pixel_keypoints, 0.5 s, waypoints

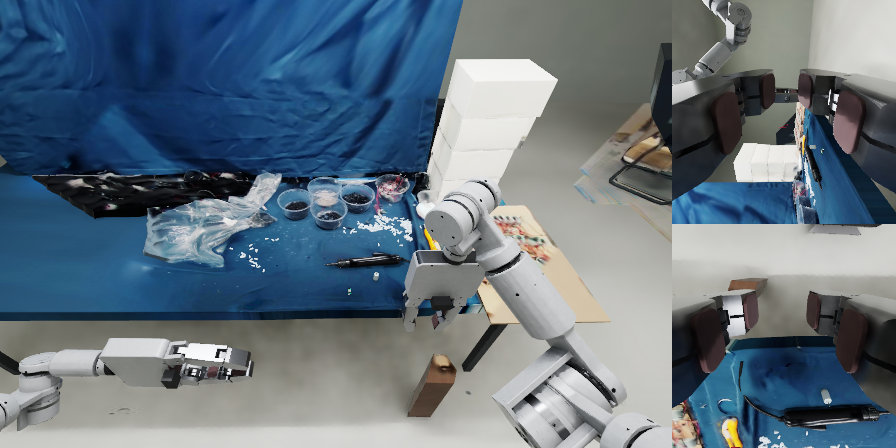R 233 268 856, -3 71 70, -100 -3 -2, 64. L -192 310 702, 100 2 2, -3 71 70, 36. Base. Camera 864, 2 -72 -70

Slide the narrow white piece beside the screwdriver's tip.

R597613500600650500572649500 L358710500415717497411703503 B524506500
